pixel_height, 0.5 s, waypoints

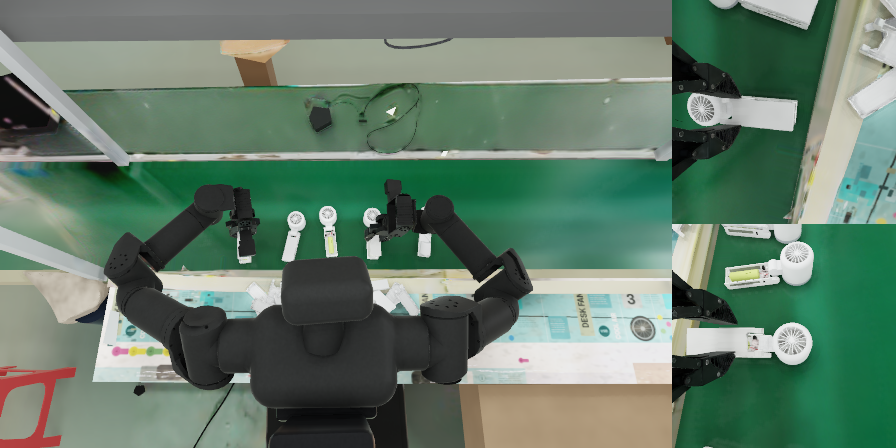R 116 1271 393, -26 97 1, 97 26 -1, 37. L -326 1271 409, -23 97 0, -95 -23 -19, 38. Camera 1323, -1 94 33, 100 1 0

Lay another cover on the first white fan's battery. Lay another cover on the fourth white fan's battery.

R376237052500500500489 L244235041500501502489
